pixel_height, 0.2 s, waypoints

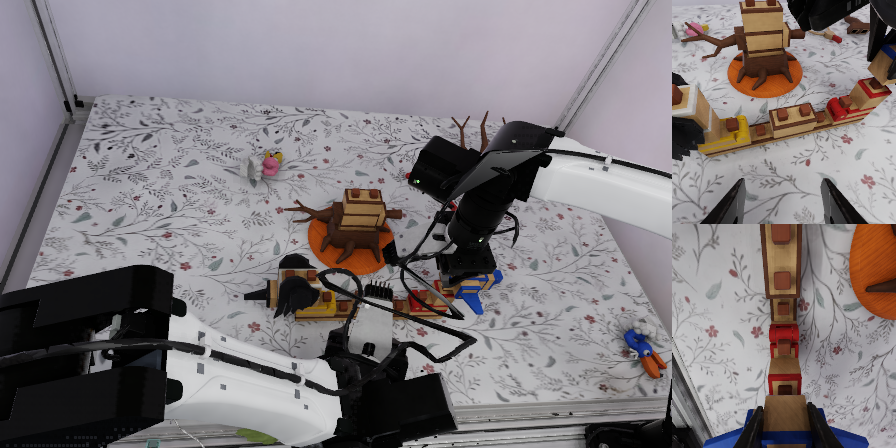R 262 576 396, 4 100 0, -9 0 100, 31. L 133 596 291, 18 52 83, 98 -6 -17, 53. Camera 699, 12 77 63, 99 -15 0

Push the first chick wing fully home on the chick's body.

R445276117500500499487 L365336103500500500501
